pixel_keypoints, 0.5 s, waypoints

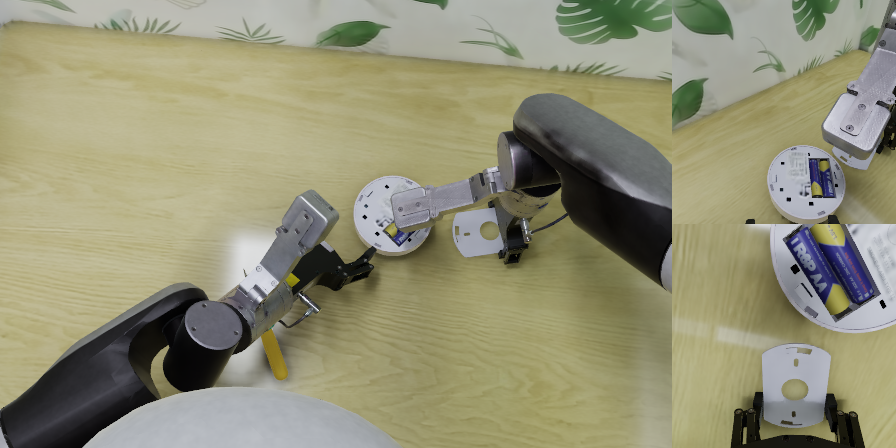R 207 4 1137, 0 27 96, -15 -95 27, 58. L 6 15 1076, 55 -42 72, 75 64 -19, 69. Camera 1105, 0 -28 -96

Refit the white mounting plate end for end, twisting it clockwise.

R689448467675514476662473466 L446590500534557500477481500
